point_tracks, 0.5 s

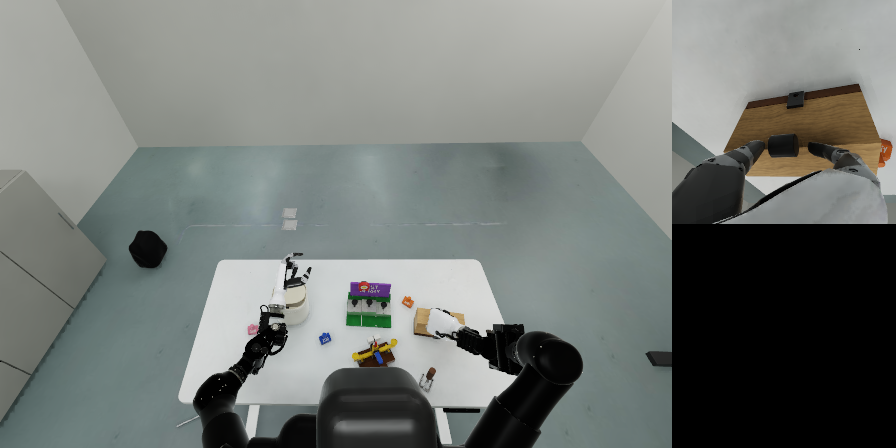R 364 363 1095, 32 44 84, -87 -21 44, 39, tips -25 131 202, -32 185 214, -39 127 163, -60 130 156, -81 134 150. L -104 131 1081, 85 -53 5, -52 -81 28, 49, tips 28 107 189, 29 190 199, 37 127 148, 58 132 141, 79 136 135. Camera 1126, -3 -68 -73
0: (440.3, 323.3, 0.994)
1: (450.6, 332.7, 1.082)
2: (433.2, 326.6, 1.108)
3: (-0.025, 0.131, 0.202)
4: (-0.032, 0.185, 0.214)
5: (-0.039, 0.127, 0.163)
6: (-0.060, 0.130, 0.156)
7: (-0.081, 0.134, 0.150)
10: (275.0, 281.7, 1.074)
11: (300.3, 254.1, 1.091)
12: (310.4, 271.2, 1.071)
13: (0.028, 0.107, 0.189)
14: (0.029, 0.190, 0.199)
15: (0.037, 0.127, 0.148)
16: (0.058, 0.132, 0.141)
17: (0.079, 0.136, 0.135)

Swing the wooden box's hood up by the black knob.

0: (440.7, 322.6, 0.998)
1: (449.7, 331.7, 1.088)
2: (434.8, 326.5, 1.110)
3: (-0.025, 0.132, 0.202)
4: (-0.032, 0.180, 0.214)
10: (275.0, 281.6, 1.074)
11: (300.0, 253.5, 1.091)
12: (310.8, 271.8, 1.071)
13: (0.028, 0.108, 0.189)
